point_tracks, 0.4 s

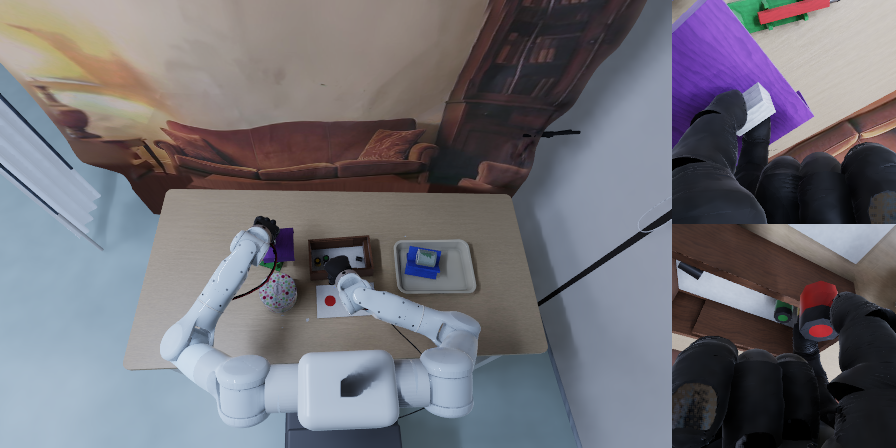R -16 193 1378, -50 47 73, -3 83 -56, 25, tips 8 -131 189, 6 -165 191, -5 -135 119, 4 -134 105, 26 -135 103. L -226 63 1356, 27 58 77, -7 -78 62, 11, tips 23 140 187, 22 163 182, -2 143 106, 14 142 90, 39 133 86. Camera 1410, 0 -50 -87
0: (348.7, 263.4, 1.290)
1: (332.0, 270.7, 1.390)
2: (331.5, 281.9, 1.365)
3: (0.008, -0.131, 0.189)
4: (0.006, -0.165, 0.191)
5: (-0.005, -0.135, 0.119)
6: (0.004, -0.134, 0.105)
7: (0.026, -0.135, 0.103)
10: (259.3, 222.1, 1.264)
11: (273.7, 237.9, 1.366)
12: (273.4, 244.9, 1.346)
13: (0.023, 0.140, 0.187)
14: (0.022, 0.163, 0.182)
15: (-0.002, 0.143, 0.106)
16: (0.014, 0.142, 0.090)
17: (0.039, 0.133, 0.086)

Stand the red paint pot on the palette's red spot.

0: (347.1, 278.1, 1.310)
1: (330.3, 287.4, 1.403)
2: (330.6, 295.0, 1.386)
5: (-0.006, -0.136, 0.119)
10: (259.3, 222.1, 1.264)
11: (273.7, 239.2, 1.362)
12: (273.5, 243.7, 1.350)
14: (0.022, 0.164, 0.183)
